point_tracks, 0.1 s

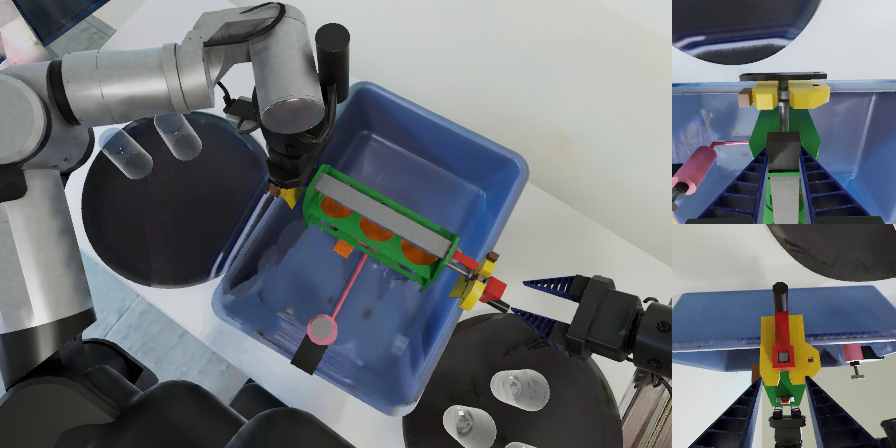R 288 114 738, -65 -16 74, -50 83 -26, 44. L -45 -79 766, -1 28 96, 51 -83 25, 30. Camera 935, 0 -27 -96
0: (607.4, 322.7, 0.648)
1: (532.1, 280.3, 0.746)
2: (515.4, 316.7, 0.729)
10: (303.2, 141.0, 0.651)
11: (315.6, 162.2, 0.772)
12: (299.2, 187.2, 0.760)

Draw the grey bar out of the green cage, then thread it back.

0: (607.2, 322.5, 0.649)
1: (532.0, 280.1, 0.746)
2: (515.1, 316.6, 0.730)
10: (303.2, 140.8, 0.651)
11: (310.8, 169.4, 0.769)
12: (304.3, 179.5, 0.764)
